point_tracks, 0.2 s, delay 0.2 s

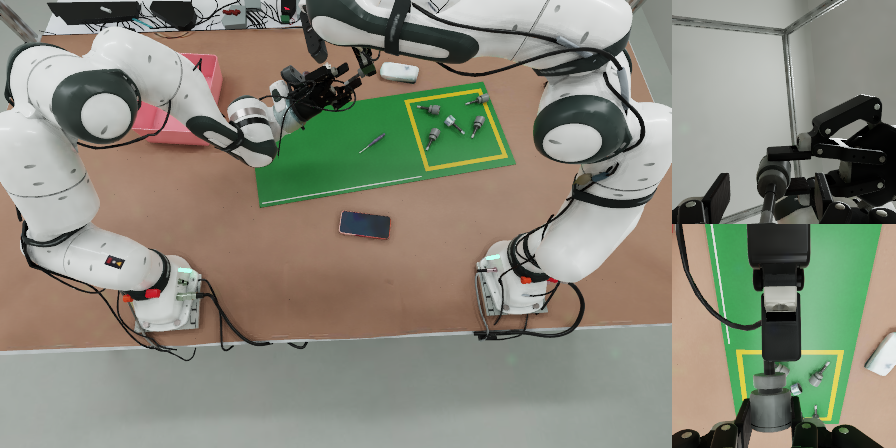R 80 -378 779, 37 21 91, -21 -93 30, 30. L 40 -368 807, 83 -33 -46, -52 -15 -84, 64. Camera 1018, 1 -31 -95
0: (353.3, 28.1, 0.671)
1: (372.1, 74.2, 0.772)
2: (366.9, 57.7, 0.787)
10: (313.7, 99.6, 0.862)
11: (343.7, 65.6, 0.772)
12: (360.1, 83.8, 0.842)

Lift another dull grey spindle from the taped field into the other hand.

0: (344.0, 32.2, 0.683)
1: (362.1, 72.3, 0.789)
2: (360.3, 65.7, 0.795)
10: (313.7, 99.6, 0.862)
11: (343.7, 65.6, 0.772)
12: (360.2, 83.8, 0.842)
